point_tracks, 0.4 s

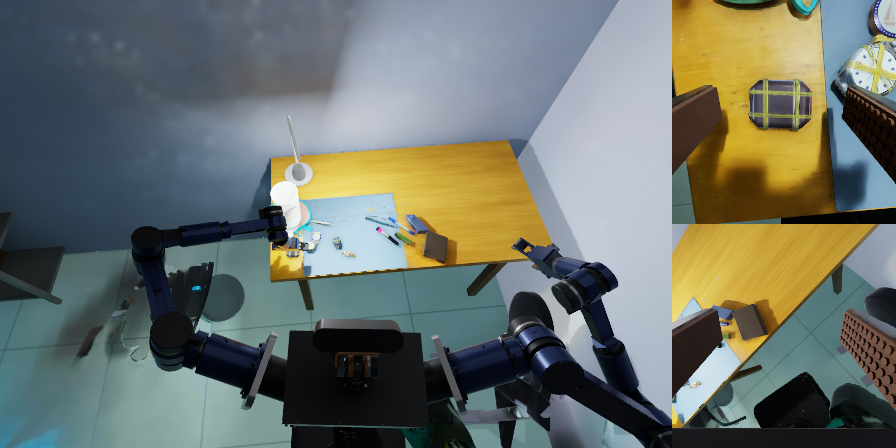R 563 93 1080, 3 -5 100, 74 68 2, 75. L -173 98 1436, 2 18 98, 100 1 -2, 75. Camera 1332, -2 -50 -87
0: (546.6, 261.5, 0.960)
1: (512.7, 244.5, 1.079)
2: (535.9, 266.0, 1.081)
10: (288.0, 244.9, 1.317)
11: (304.4, 248.7, 1.435)
12: (280.5, 248.4, 1.436)

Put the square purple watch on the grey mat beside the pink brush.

0: (546.6, 261.6, 0.960)
1: (512.7, 244.5, 1.079)
2: (535.9, 266.0, 1.081)
10: (288.5, 246.1, 1.328)
11: (304.1, 249.8, 1.445)
12: (281.7, 249.5, 1.447)
